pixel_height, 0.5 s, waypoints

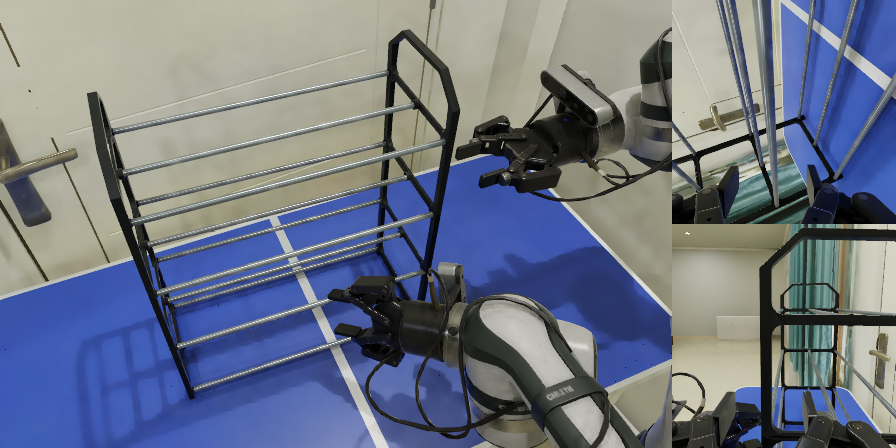R 191 540 611, -92 0 -39, -39 1 92, 60. L 3 724 493, -86 30 41, 15 92 -36, 60. Camera 888, 0 73 68, 100 0 0

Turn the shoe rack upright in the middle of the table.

R484164350500499501501 L348314170500498500499
